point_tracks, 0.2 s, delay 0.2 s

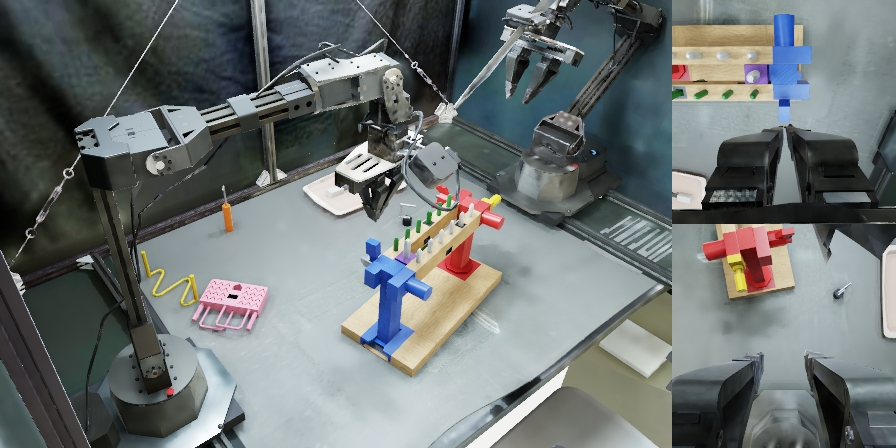R 340 -239 1061, -36 88 30, -62 -47 63, 28. L 59 -17 852, 1 80 60, -65 46 -60, 0. Camera 755, 0 -80 -60
0: (549.0, 32.8, 1.025)
1: (529.1, 100.3, 1.046)
2: (508.1, 91.9, 1.076)
10: (377.8, 141.5, 0.780)
11: (371.0, 215.7, 0.846)
12: (379.2, 209.8, 0.858)

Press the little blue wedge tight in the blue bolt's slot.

0: (545.5, 35.6, 1.023)
1: (526.5, 103.5, 1.047)
2: (505.7, 95.0, 1.077)
10: (377.3, 153.5, 0.791)
11: (369.9, 225.7, 0.857)
12: (378.0, 219.7, 0.869)
